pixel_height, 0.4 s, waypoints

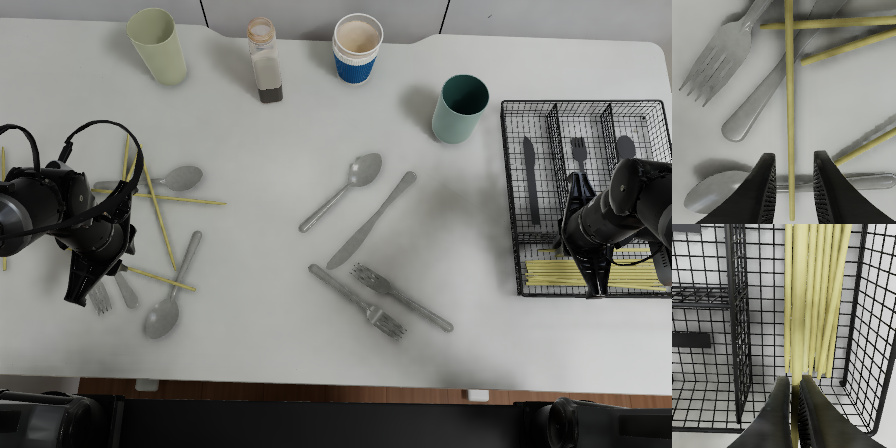R 332 762 234, -1 100 1, 2 1 -100, 3. L -278 769 222, 1 100 0, 30 0 95, 18. Camera 845, 2 94 33, 100 -2 0

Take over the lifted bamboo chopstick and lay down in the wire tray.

R570251081498502499497 L121258075500500500499
